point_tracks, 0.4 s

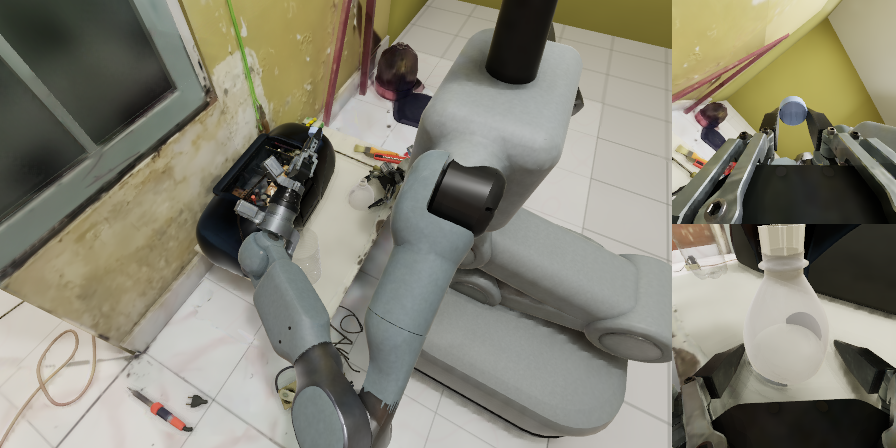R 94 -96 1140, -85 50 17, -36 -78 51, 101. L -45 -203 724, 37 -91 19, 42 -1 -91, 30. Camera 921, 0 -54 -84
0: (391.9, 179.4, 1.119)
1: (369.3, 209.9, 1.110)
2: (355.7, 184.7, 1.171)
10: (295.3, 181.1, 0.701)
11: (320.4, 131.1, 0.701)
12: (312.2, 137.0, 0.746)

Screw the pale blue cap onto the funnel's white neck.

0: (388.3, 181.5, 1.124)
1: (365.9, 212.0, 1.114)
2: (352.5, 186.8, 1.176)
10: (295.4, 181.1, 0.701)
11: (319.2, 132.0, 0.707)
12: (313.4, 136.2, 0.739)
